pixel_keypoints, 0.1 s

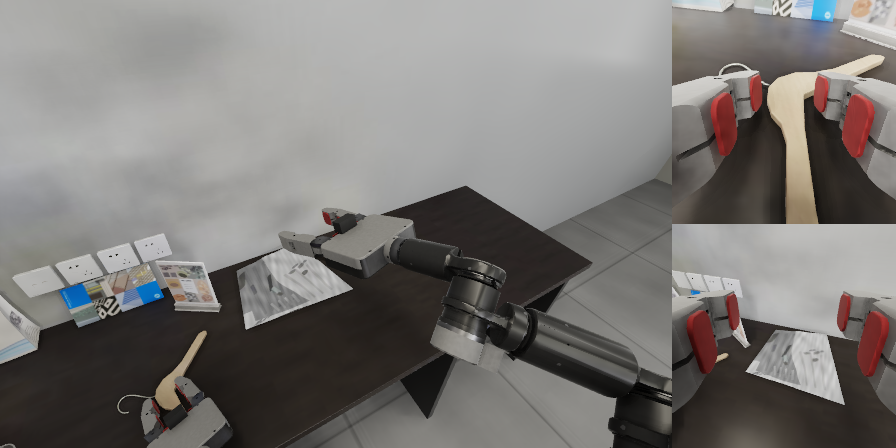R -68 7 742, -62 -14 77, 74 -41 53, 106. L -434 436 818, -65 -6 76, 70 -42 57, 63. Base. Camera 875, 0 -79 -62

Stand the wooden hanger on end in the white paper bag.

R503517500449521502490490497 L343790499345739497316770502 B500500500
